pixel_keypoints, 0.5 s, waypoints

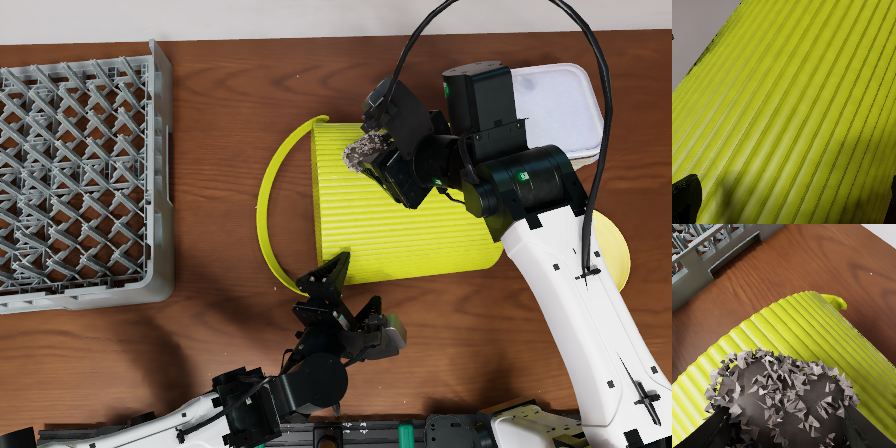R 50 -87 655, -60 -17 78, 61 -73 31, 44. L 32 81 705, 47 -71 53, 47 71 53, 91. Camera 885, 0 -32 -95

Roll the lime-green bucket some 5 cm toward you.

R611409500526421502553376498 L486698471551622465511543464
